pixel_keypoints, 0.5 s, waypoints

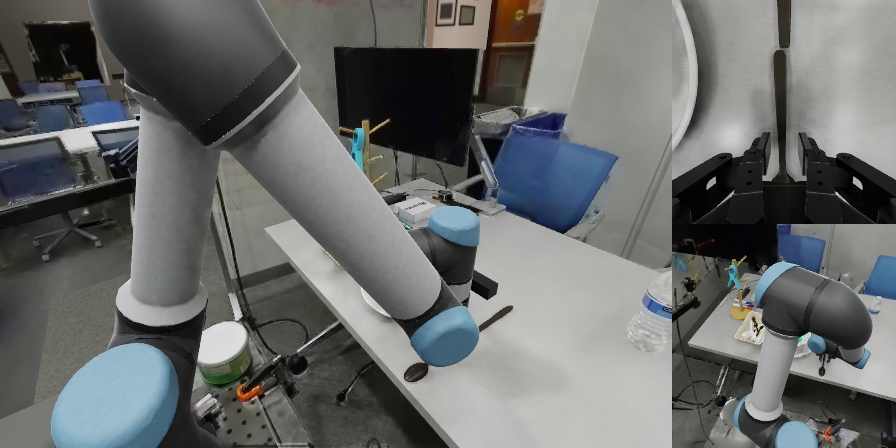R 207 247 662, 8 86 50, 54 38 -75, 26. Camera 575, -5 -87 -49

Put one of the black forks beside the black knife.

R607572465594636467610654473
